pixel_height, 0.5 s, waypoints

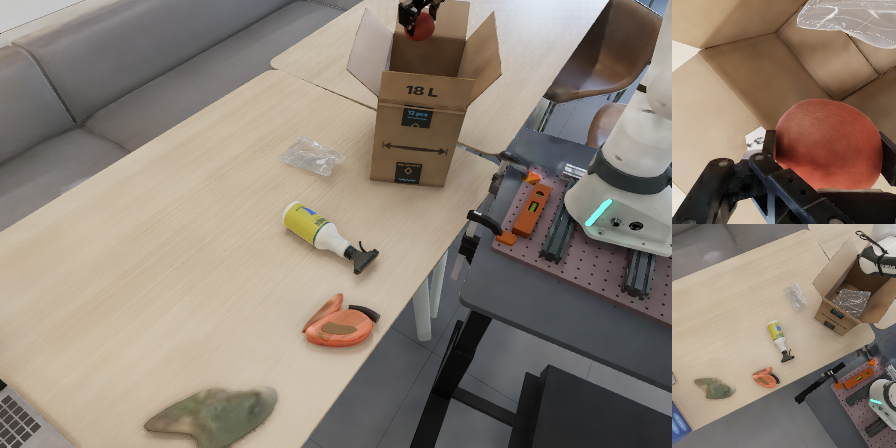R 228 528 1151, 14 96 25, -76 27 -59, 70. Camera 848, 1 75 66, 100 -1 0

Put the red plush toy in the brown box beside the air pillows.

R410091123502502501460
